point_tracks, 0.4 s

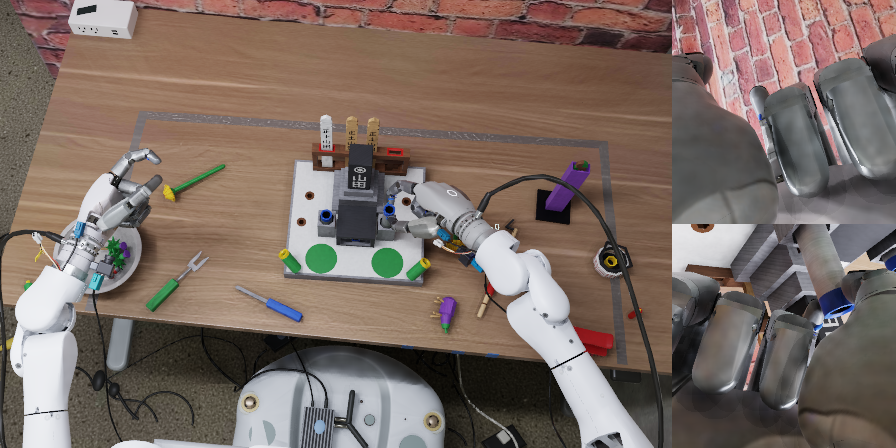R 102 -23 1323, -71 22 66, -8 92 -39, 19, tips -22 -149 237, -20 -176 238, -2 -142 143, 18 -144 136, 36 -150 126. L -293 -85 1152, 95 -32 -6, -20 -71 67, 34, tips -48 141 232, -46 183 232, -14 143 136, 7 145 130, 26 151 122. Camera 1352, 0 -38 -92
0: (442.5, 196.1, 1.243)
1: (391.1, 202.4, 1.331)
2: (390.0, 221.4, 1.315)
3: (-0.022, -0.149, 0.237)
4: (-0.020, -0.176, 0.238)
5: (-0.002, -0.142, 0.143)
6: (0.018, -0.144, 0.136)
7: (0.036, -0.150, 0.126)
10: (88.9, 195.8, 1.159)
11: (156.3, 161.3, 1.171)
12: (157.3, 183.2, 1.134)
13: (-0.048, 0.141, 0.232)
14: (-0.046, 0.183, 0.232)
15: (-0.014, 0.143, 0.136)
16: (0.007, 0.145, 0.130)
17: (0.026, 0.151, 0.122)

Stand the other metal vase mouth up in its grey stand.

0: (441.3, 199.9, 1.257)
1: (390.3, 207.9, 1.343)
2: (389.4, 222.7, 1.331)
3: (-0.023, -0.149, 0.237)
10: (88.9, 195.8, 1.159)
11: (156.2, 160.9, 1.171)
12: (157.3, 183.6, 1.134)
13: (-0.047, 0.142, 0.232)
14: (-0.046, 0.182, 0.232)
17: (0.026, 0.152, 0.122)
